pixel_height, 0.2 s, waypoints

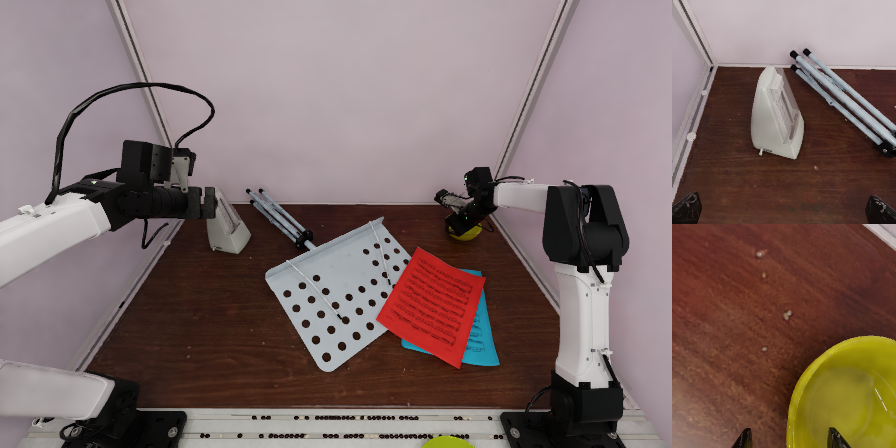R 382 591 715, -8 86 50, 83 -22 51, 41. L -328 386 553, -2 58 82, 100 1 1, 95. Camera 649, 0 63 78, 100 -1 0

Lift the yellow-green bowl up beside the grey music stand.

R451227051503501501499 L195203263
